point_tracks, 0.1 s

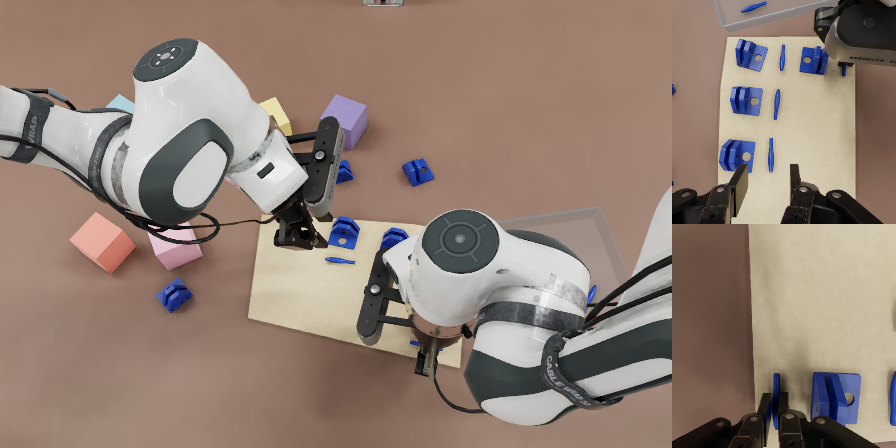R 137 175 867, 5 46 88, 26 -86 44, 7. L -23 9 847, 41 48 78, -18 88 -45, 36. Camera 876, -5 -46 -88
0: (438.2, 317.2, 0.761)
1: (428.2, 353.0, 0.861)
2: (431.7, 335.1, 0.873)
10: (279.6, 185.3, 0.754)
11: (316.4, 247.5, 0.834)
12: (323.7, 213.2, 0.859)

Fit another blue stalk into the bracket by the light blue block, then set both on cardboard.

0: (438.6, 316.0, 0.761)
1: (428.8, 349.4, 0.863)
2: (431.4, 336.3, 0.871)
10: (282.3, 185.2, 0.756)
11: (319.2, 247.3, 0.836)
12: (326.4, 213.3, 0.861)
